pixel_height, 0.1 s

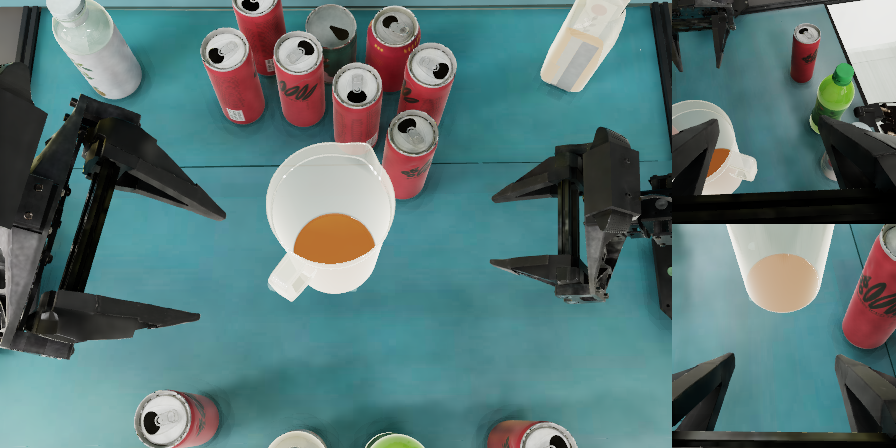R 166 669 190, -83 55 8, 9 -1 100, 64. L -95 419 98, 85 50 -16, -18 -1 -98, 64. Camera 807, -1 96 28, 100 1 0

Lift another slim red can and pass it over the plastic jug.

R515262157500486492501 L196261388500500500501
